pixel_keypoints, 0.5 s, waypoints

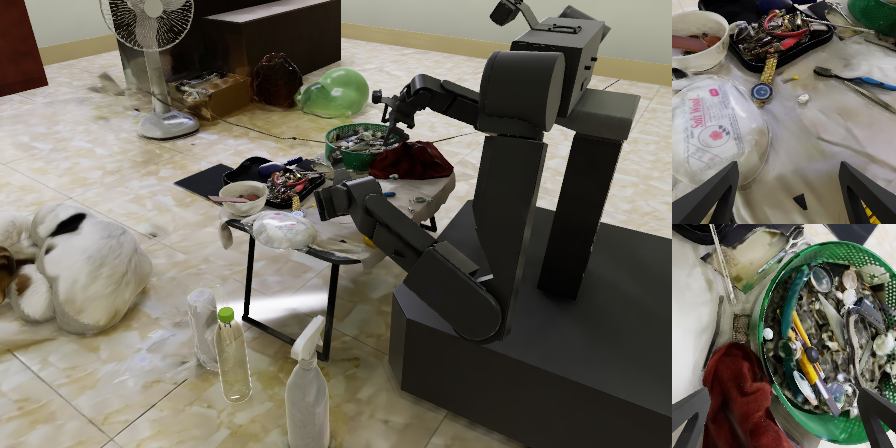R 143 -265 1499, -50 54 68, 2 -78 63, 99. L -4 -48 1175, -31 6 95, 92 -25 31, 69. Camera 675, 0 -86 -52

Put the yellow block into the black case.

R574319500550382502549344498 L513453499541481480499475519
